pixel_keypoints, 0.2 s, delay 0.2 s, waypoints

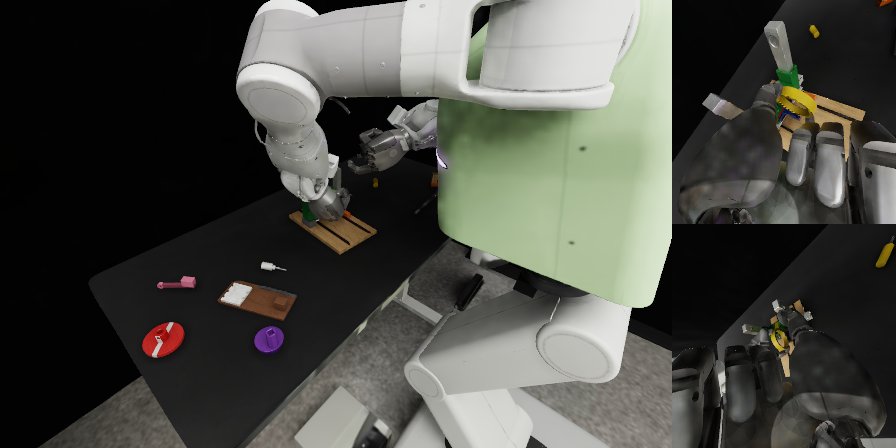R 55 -183 873, -70 -11 71, 65 -50 57, 28, tips -46 -77 197, -43 -113 197, -24 -79 96, -4 -83 91, 16 -88 80. L -3 -73 904, 37 -26 89, 41 91 9, 61, tips -51 61 200, -51 135 200, -25 76 99, -5 79 94, 14 82 85. Camera 564, 0 -82 -57

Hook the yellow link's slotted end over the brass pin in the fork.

R554400500513409498525398503t500500500i500501500 L482475494506484495492439494t497493500i498506500r500500500
